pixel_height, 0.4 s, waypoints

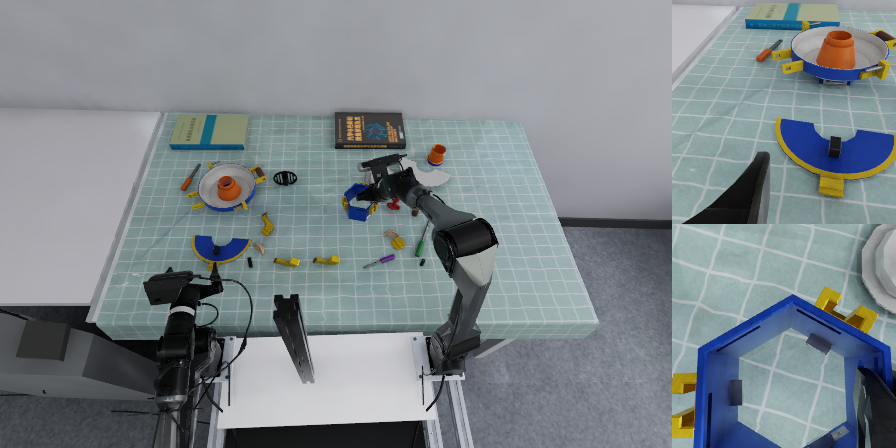R 127 861 633, -15 86 48, 95 0 31, 4. L -343 823 364, -16 36 92, 99 5 15, 100. Camera 968, 1 85 52, 100 -2 0

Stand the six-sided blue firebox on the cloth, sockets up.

R348200102497480500496 L193271146
